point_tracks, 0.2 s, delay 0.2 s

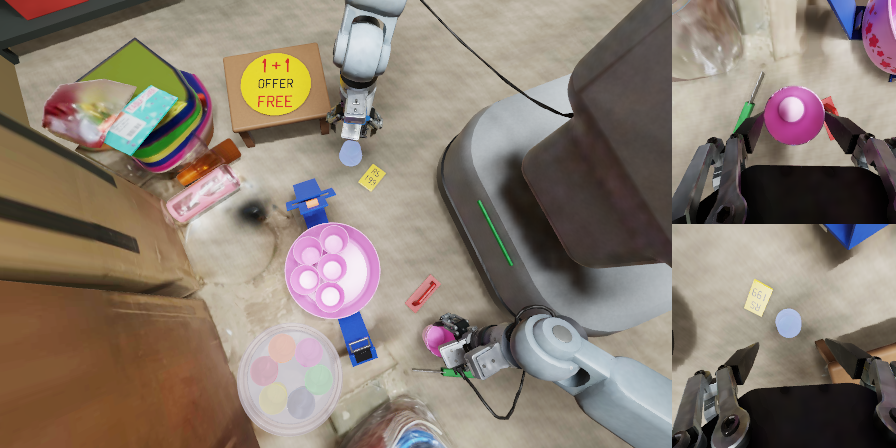R 46 -242 865, 0 21 98, -99 -12 3, 93. L 254 279 774, -24 30 92, -39 -90 19, 78. Camera 937, 0 -21 -98
0: (355.8, 108.5, 0.747)
1: (374.0, 136.2, 0.863)
2: (332.2, 131.3, 0.866)
10: (473.9, 342.5, 0.663)
11: (433.0, 321.0, 0.783)
12: (451.5, 360.8, 0.764)

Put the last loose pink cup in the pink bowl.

0: (366.5, 131.0, 0.745)
1: (385.7, 160.8, 0.853)
2: (342.6, 159.4, 0.859)
10: (478.4, 352.9, 0.661)
11: (435.7, 324.3, 0.774)
12: (448.4, 355.7, 0.774)
